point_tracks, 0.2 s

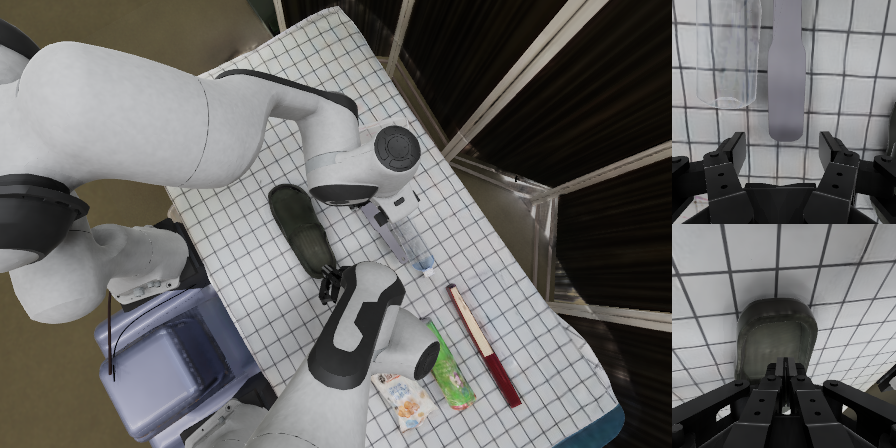R -18 115 772, -50 -31 81, -80 51 -30, 1. L 81 -66 778, -2 13 99, -84 54 -8, 56. Camera 861, 0 -16 -99
0: (355.9, 296.4, 0.674)
1: (332.2, 269.4, 0.775)
2: (325.1, 274.3, 0.768)
10: (376.5, 184.6, 0.659)
11: (356.4, 205.2, 0.775)
12: (382.3, 188.6, 0.781)

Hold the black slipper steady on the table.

0: (354.7, 295.6, 0.682)
1: (331.3, 269.1, 0.782)
2: (324.6, 273.7, 0.776)
10: (375.5, 186.2, 0.667)
11: (355.7, 206.2, 0.783)
12: (381.6, 190.1, 0.789)
